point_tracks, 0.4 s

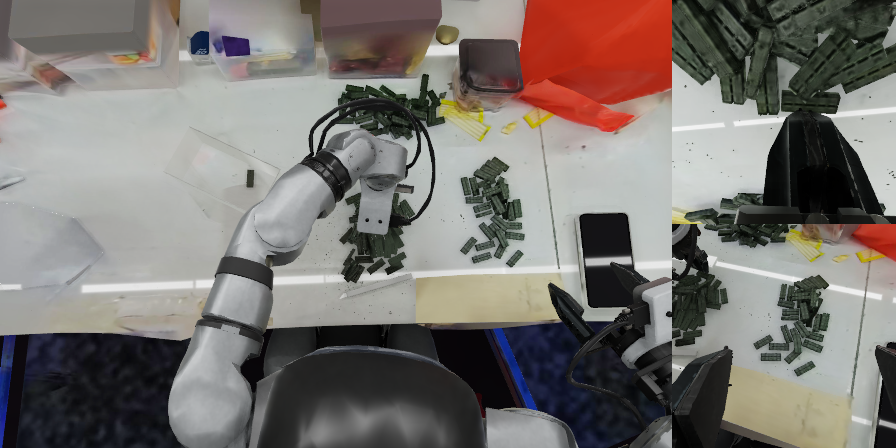R 312 70 505, -27 -65 71, 95 -30 8, 80. L 68 -69 714, 3 7 100, -99 -12 4, 0. Camera 711, 0 -17 -99
0: (669.2, 367.4, 0.420)
1: (550.6, 293.3, 0.501)
2: (622.6, 268.1, 0.510)
10: (380.2, 170.9, 0.595)
11: (369.2, 184.0, 0.715)
12: (380.5, 185.3, 0.714)

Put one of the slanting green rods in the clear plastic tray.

0: (669.3, 367.4, 0.420)
1: (550.7, 293.3, 0.501)
2: (622.7, 268.1, 0.509)
10: (375.3, 167.2, 0.600)
11: (365.0, 181.0, 0.720)
12: (376.2, 182.4, 0.719)
